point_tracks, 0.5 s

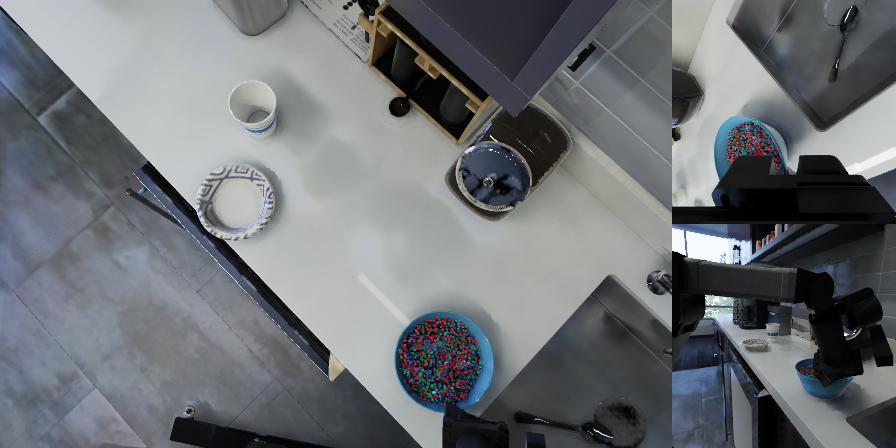R 197 322 903, 27 -26 92, 6 96 26, 4. Camera 1178, 0 -19 -98
0: (444.4, 457.2, 0.792)
1: (450.0, 404.1, 0.900)
2: (450.0, 416.2, 0.906)

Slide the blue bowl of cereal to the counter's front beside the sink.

0: (444.4, 456.2, 0.790)
1: (450.7, 404.9, 0.899)
2: (450.8, 415.0, 0.904)
